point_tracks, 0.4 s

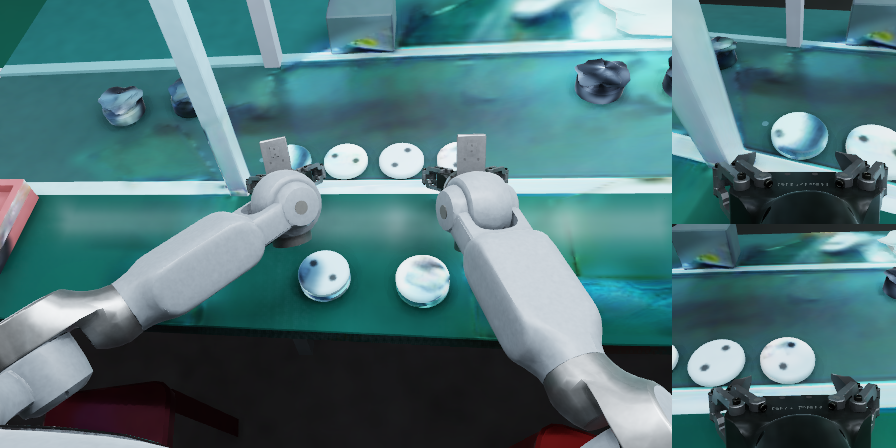R 226 -97 1059, 16 -26 95, 99 1 -16, 95. L -94 -96 1114, -7 -24 97, 98 -20 2, 95. Camera 855, -12 -59 -80
0: (466.3, 182.4, 0.944)
1: (430.2, 169.5, 1.068)
2: (496.0, 169.3, 1.049)
10: (285.8, 184.1, 0.998)
11: (316.1, 166.8, 1.116)
12: (256.3, 179.0, 1.113)

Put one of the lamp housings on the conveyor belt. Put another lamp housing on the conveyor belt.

0: (453.8, 244.1, 0.856)
1: (408.2, 224.5, 0.978)
2: (483.3, 219.5, 0.966)
10: (267.7, 232.7, 0.898)
11: (329.8, 218.6, 0.992)
12: (263.0, 208.0, 1.024)
